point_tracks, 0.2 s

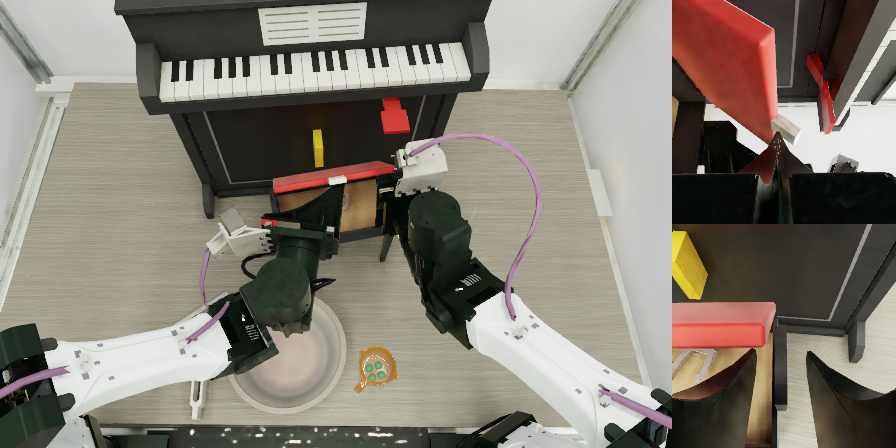R 87 -58 736, -20 -74 64, 98 -18 10, 40. L -3 -45 654, 11 -90 43, 2 -43 -90, 0. Camera 826, 2 -43 -90
0: (415.7, 246.1, 0.660)
1: (373.3, 190.0, 0.733)
2: (410.4, 183.4, 0.739)
10: (323.3, 273.1, 0.603)
11: (334.2, 188.2, 0.645)
12: (334.0, 195.3, 0.663)

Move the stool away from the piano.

0: (415.6, 245.0, 0.660)
1: (373.0, 188.7, 0.732)
2: (410.2, 182.0, 0.739)
